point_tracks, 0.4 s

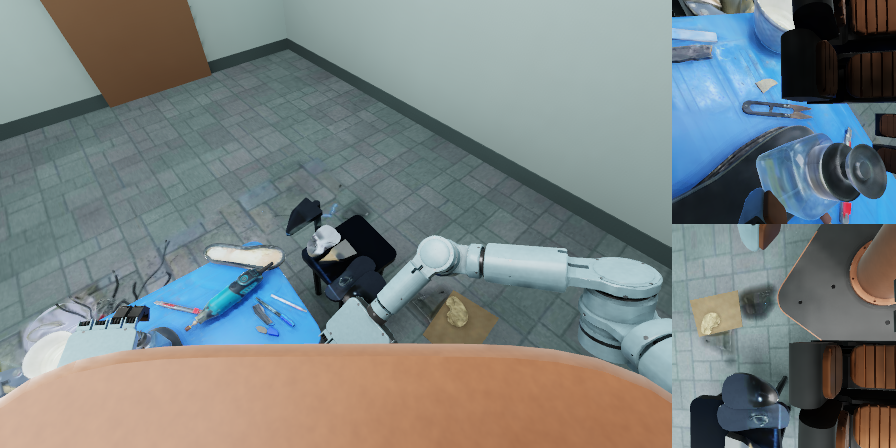R 79 283 622, 51 30 80, 83 -41 -38, 109, tips -76 -54 120, -108 -177 112, -83 -189 108, -14 -81 61, 6 -92 53. L -451 277 662, -21 64 74, -53 -71 47, 88, tips -75 65 114, -94 164 114, -70 178 111, -12 82 61, 8 91 52. Base. Camera 814, 0 -61 -79
0: (345.5, 360.9, 0.526)
1: (347.4, 363.1, 0.647)
2: (400.4, 349.1, 0.598)
3: (-0.076, -0.054, 0.120)
4: (-0.108, -0.177, 0.112)
5: (-0.083, -0.189, 0.108)
6: (-0.014, -0.081, 0.061)
7: (0.006, -0.092, 0.053)
10: (120.0, 325.4, 0.573)
11: (132.9, 325.1, 0.687)
12: (143.0, 367.9, 0.637)
13: (-0.075, 0.065, 0.114)
14: (-0.094, 0.164, 0.114)
15: (-0.070, 0.178, 0.111)
16: (-0.012, 0.082, 0.061)
17: (0.008, 0.091, 0.052)
base: (0.000, 0.000, 0.000)

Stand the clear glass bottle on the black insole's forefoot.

0: (345.5, 360.8, 0.526)
1: (347.4, 363.2, 0.647)
2: (400.6, 349.0, 0.598)
5: (-0.083, -0.188, 0.108)
6: (-0.014, -0.082, 0.062)
7: (0.005, -0.092, 0.053)
10: (112.7, 321.4, 0.555)
11: (127.0, 321.3, 0.669)
12: (137.2, 366.2, 0.618)
17: (0.008, 0.092, 0.052)
